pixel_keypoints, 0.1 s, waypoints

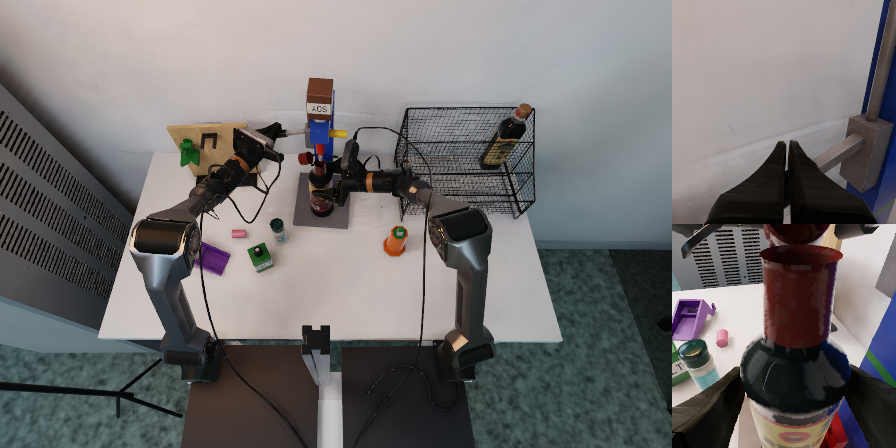R -40 -116 971, -92 -5 40, 23 -88 42, 72. L -153 -246 925, 56 -73 39, 83 51 -22, 0. Camera 965, 2 -46 -89

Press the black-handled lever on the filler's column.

R527435498480459498489413501 L412409514446369520440364520
